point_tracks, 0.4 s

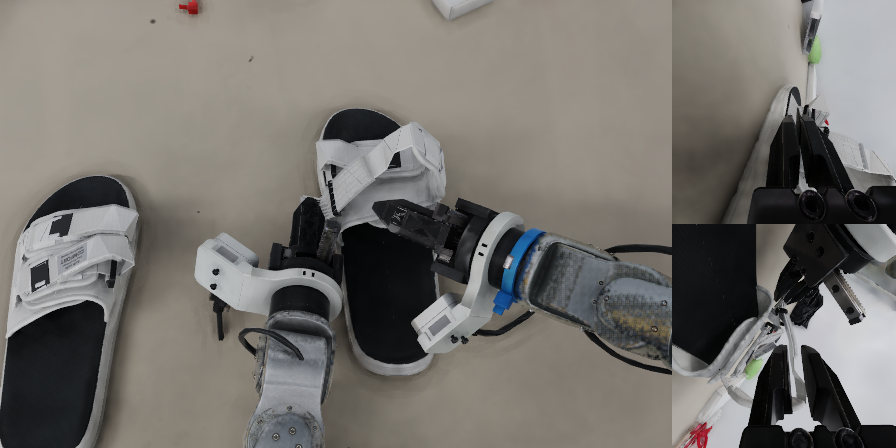R 46 -12 642, -77 -33 54, -52 -16 -84, 12. L -25 -13 695, 5 -72 69, 21 -67 -72, 2. Camera 661, 0 -45 -89
0: (522.2, 261.1, 0.577)
1: (400.4, 212.8, 0.656)
2: (382.8, 206.3, 0.629)
10: (296.6, 316.7, 0.612)
11: (310.3, 200.6, 0.687)
12: (305.9, 217.2, 0.703)

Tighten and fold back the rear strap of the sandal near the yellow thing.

0: (539.8, 276.1, 0.565)
1: (416.6, 228.0, 0.647)
2: (405.0, 208.1, 0.622)
10: (297.4, 315.9, 0.612)
11: (309.8, 199.5, 0.687)
12: (305.8, 214.6, 0.701)
